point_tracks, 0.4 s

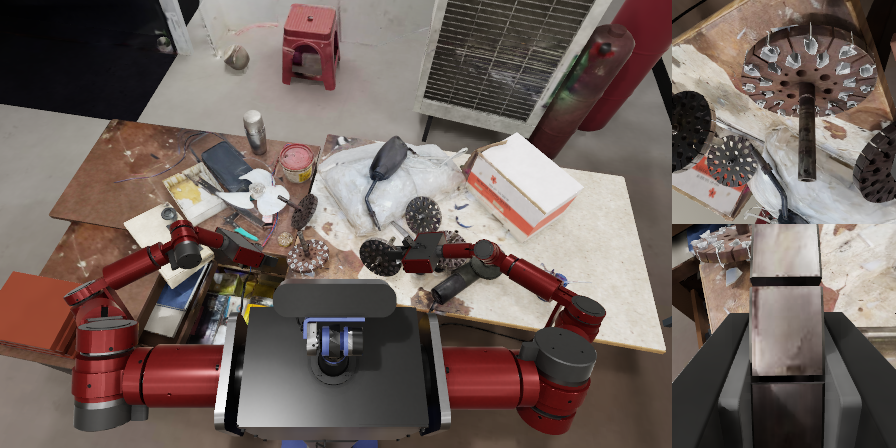R 179 89 1240, -81 7 59, 48 -52 71, 14. L -213 95 1206, 63 29 72, -62 -36 69, 77. Camera 1255, 1 -52 -85
0: (430.3, 251.8, 1.169)
1: (391.6, 256.0, 1.228)
2: (395.7, 249.7, 1.252)
10: (232.3, 245.6, 1.119)
11: (257.1, 249.0, 1.239)
12: (273.4, 262.4, 1.172)

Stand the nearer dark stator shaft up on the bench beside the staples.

0: (412.6, 259.2, 1.181)
1: (375.7, 256.1, 1.244)
2: (378.3, 251.2, 1.255)
10: (232.4, 245.6, 1.119)
11: (257.2, 249.0, 1.240)
12: (273.5, 262.5, 1.171)
